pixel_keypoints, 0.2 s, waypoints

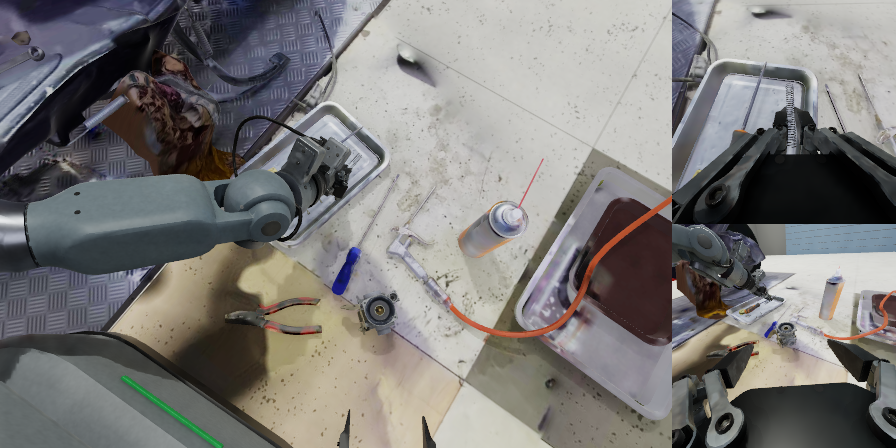R 70 263 518, 7 -74 67, 100 8 -1, 101. L 24 -113 760, 43 -30 85, 79 58 -20, 10. Camera 750, 1 -29 -96

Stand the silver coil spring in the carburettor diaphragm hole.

R552900500507776500593787500 L488434459519425469510418469
